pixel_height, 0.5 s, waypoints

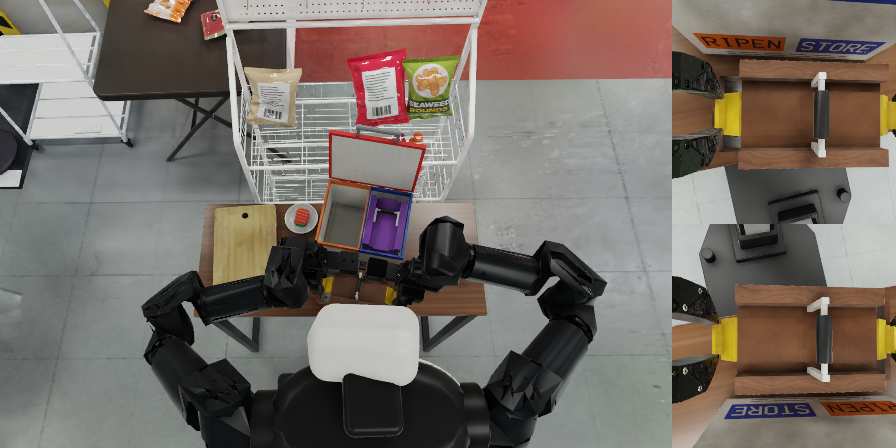R 148 1250 298, -17 99 2, 18 1 98, 32. L -50 1246 336, 17 98 -5, -19 -1 -98, 32. Camera 1347, -1 93 38, 100 1 0

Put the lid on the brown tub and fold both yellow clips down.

R384294097501501500468 L311280101501497500469
